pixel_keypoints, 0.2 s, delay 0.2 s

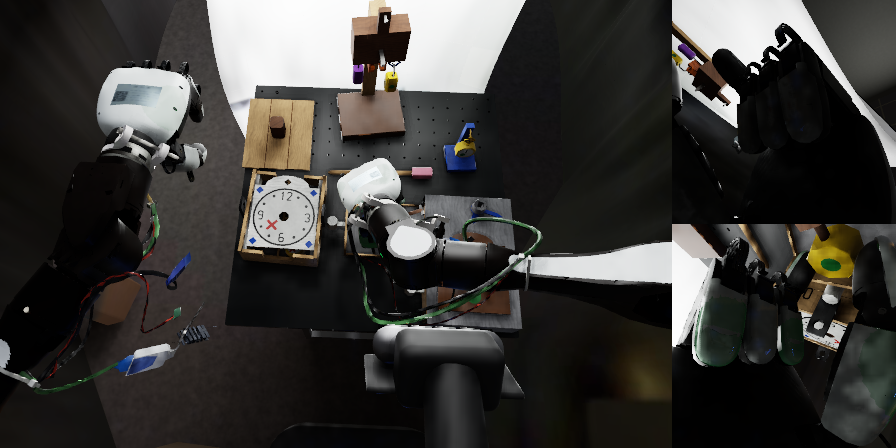R 55 2 784, -33 43 84, 18 90 -39, 30, tips 40 99 69, 43 46 77, 23 76 1, 39 72 -12, 53 71 -25. L -192 -126 624, 57 -3 82, -4 -100 -1, 28, tips 33 -100 75, 36 -49 83, 15 -76 10, 30 -76 -4, 44 -76 -15. Camera 784, 0 -36 -93

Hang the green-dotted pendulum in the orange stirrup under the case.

R540394502531442505538454523t500500500i500500500l500500501 L276345501360335501361394501t500501500i500500500
